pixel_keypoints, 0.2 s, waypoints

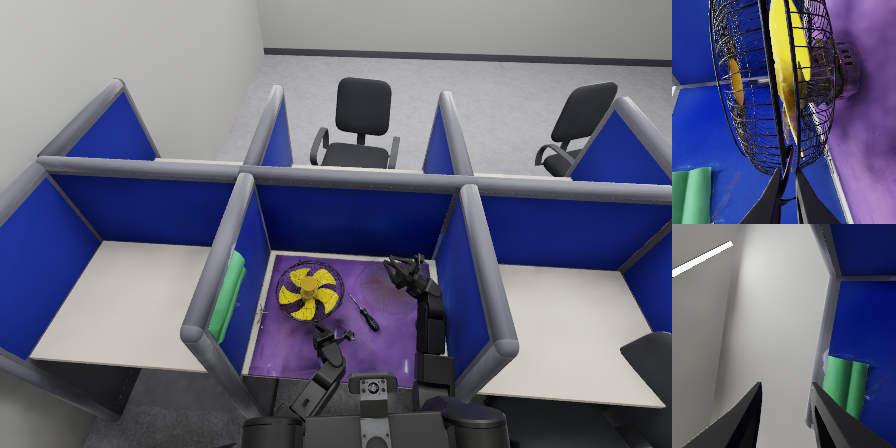R 173 121 1141, -77 -63 -7, -42 43 80, 35. L -74 364 1252, -45 -57 68, 1 76 64, 10. Camera 1304, 0 -65 -76

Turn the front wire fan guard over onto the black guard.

R581589500559550496547561503 L493694503479655500478650505
